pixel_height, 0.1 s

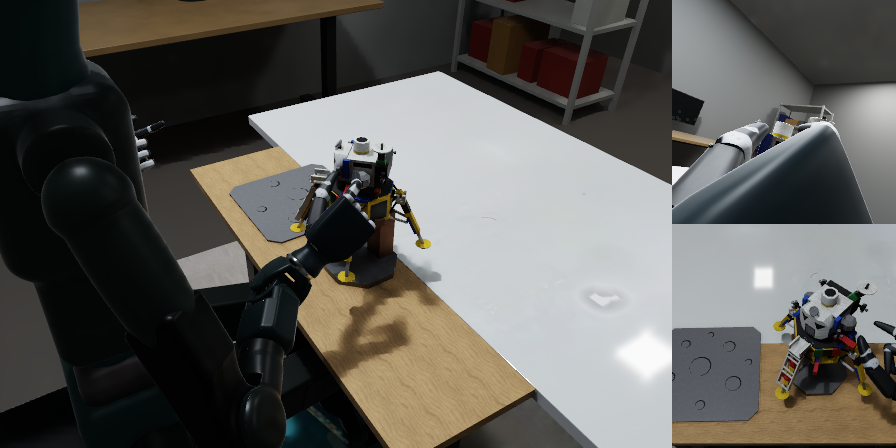R 14 475 806, 14 -54 83, 89 -29 -34, 29, tips -29 57 214, -22 101 208, -28 67 143, -46 80 131, -69 90 130. L -377 487 1029, 76 -65 4, 38 49 78, 69, tips 2 46 219, -3 132 213, 16 74 153, 34 84 140, 58 94 142. Camera 747, 0 58 81, 100 1 0

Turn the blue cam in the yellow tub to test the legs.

R335181261490505487507t500500500i500499500m500500500 L151123260500500500504t500501500i500499500
